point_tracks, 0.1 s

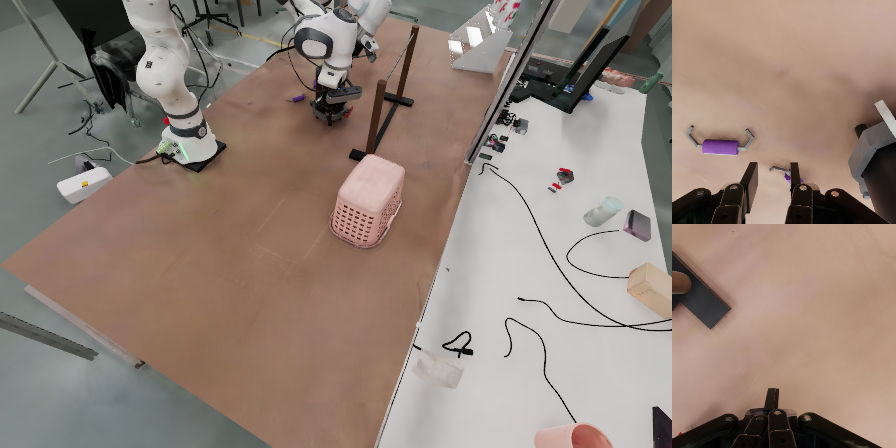R -27 -398 1142, -14 52 84, -90 29 -33, 0. L 4 -699 1424, -54 54 65, 15 82 -55, 30. Camera 871, 6 -58 -81
0: (333.2, 88.5, 1.041)
1: (331.3, 116.7, 1.145)
2: (326.4, 117.6, 1.139)
10: (351.7, 50.2, 1.346)
11: (337.7, 76.5, 1.410)
12: (336.0, 70.6, 1.438)

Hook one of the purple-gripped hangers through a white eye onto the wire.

0: (333.2, 88.5, 1.041)
1: (331.3, 116.7, 1.145)
2: (326.4, 117.7, 1.139)
10: (349.6, 48.4, 1.351)
11: (335.0, 73.5, 1.423)
12: (335.2, 67.5, 1.450)
